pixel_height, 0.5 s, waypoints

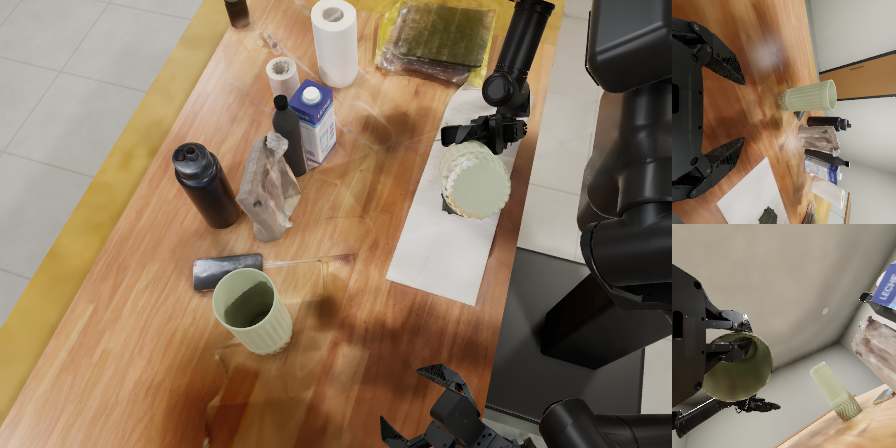R 192 830 569, -55 -61 -57, 8 65 -76, 9. L 41 907 126, -61 60 52, 66 2 75, 95. Camera 1062, -6 90 44, 100 6 0

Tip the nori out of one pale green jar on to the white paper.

R462144237496499500491
